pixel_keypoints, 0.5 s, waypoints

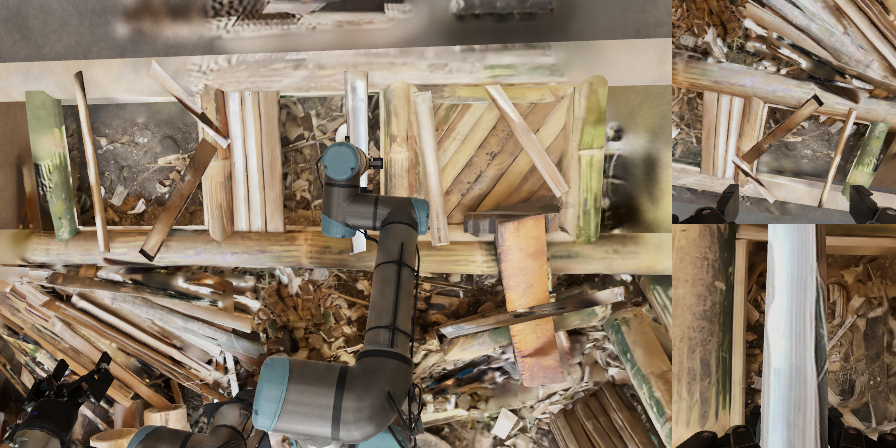R 56 -153 1302, 15 -9 98, -99 -2 15, 53. L -475 256 966, 4 -56 83, -97 19 17, 87. Camera 1446, -15 10 -98

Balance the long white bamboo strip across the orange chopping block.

R514408463527410469513410465
